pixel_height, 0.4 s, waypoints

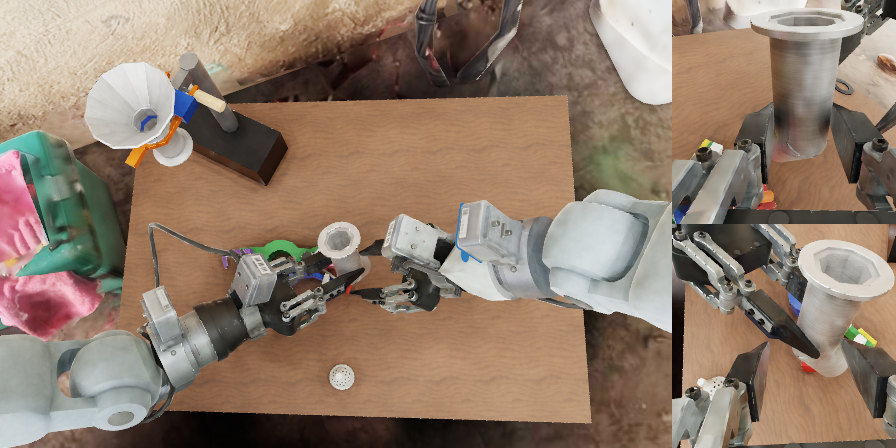R -52 748 141, -75 66 8, 21 13 97, 50. L -68 761 155, 84 28 47, 55 -36 -76, 34. Camera 967, -11 96 26, 99 11 0

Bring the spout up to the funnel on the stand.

R365289210502497497492 L348256204507500503486
